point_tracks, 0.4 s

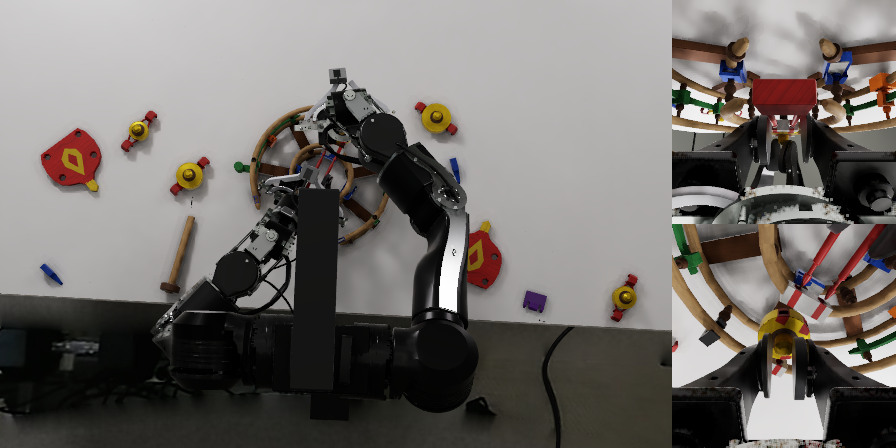R 11 -171 1514, -1 -3 100, -100 5 0, 16. L -31 -85 1517, 34 -61 72, -90 -42 7, 27. Camera 1560, 0 -15 -99
0: (343.3, 123.5, 1.394)
1: (352.3, 129.0, 1.514)
2: (332.4, 130.1, 1.514)
10: (293.6, 216.8, 1.431)
11: (307.0, 171.6, 1.518)
12: (330.6, 182.5, 1.515)

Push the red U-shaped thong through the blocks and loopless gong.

0: (343.4, 123.5, 1.394)
1: (348.0, 129.3, 1.514)
2: (337.0, 129.9, 1.514)
10: (294.5, 215.4, 1.432)
11: (315.1, 173.5, 1.519)
12: (325.0, 178.2, 1.517)
